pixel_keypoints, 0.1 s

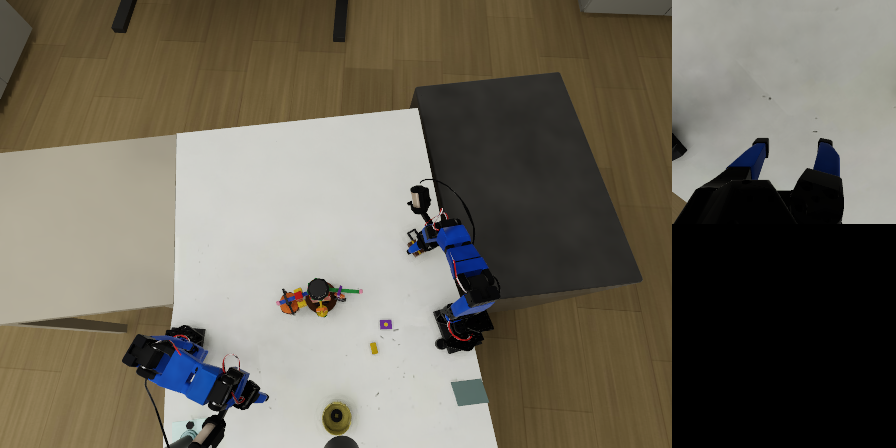R 220 50 884, -1 28 96, 91 -40 13, 51. L -175 336 734, 5 35 94, 86 46 -21, 45. Camera 894, -1 -33 -94

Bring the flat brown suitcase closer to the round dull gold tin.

R603508490578536493600520491 L397752500429758499402730501
